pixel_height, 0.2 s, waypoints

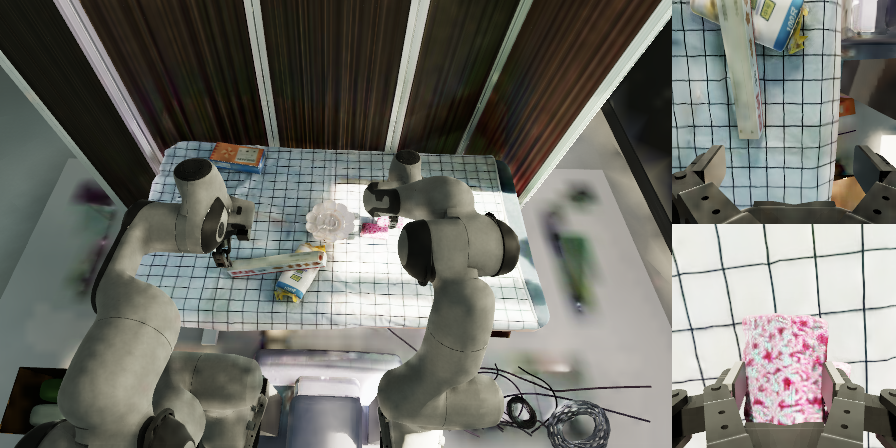R 215 1145 711, 1 100 0, -14 0 -99, 50. L -260 896 461, 0 100 0, -3 0 -100, 85. Camera 1201, 1 86 51, 100 -2 0

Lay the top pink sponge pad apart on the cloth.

R396217056499500501486
